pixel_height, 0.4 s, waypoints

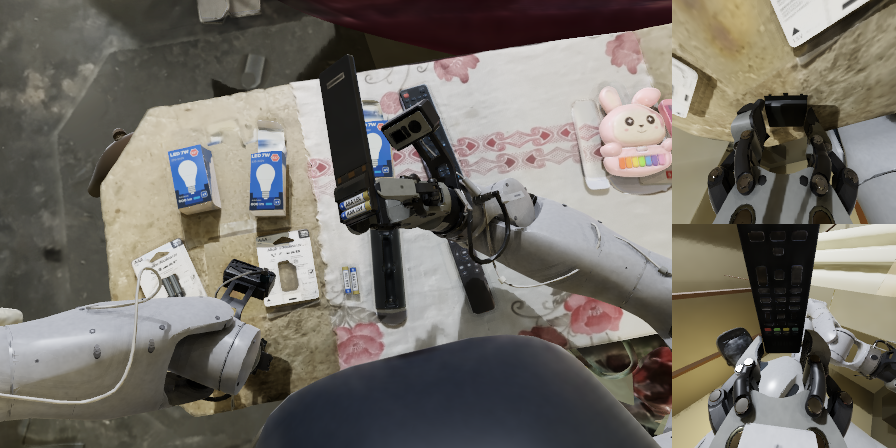R 29 597 174, -75 -66 -8, -65 75 -12, 53. L -139 883 13, 0 100 0, 95 0 -32, 50. Camera 898, 0 97 23, 100 0 0

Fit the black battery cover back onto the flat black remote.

R362197301500500500459 L235345092500498497457
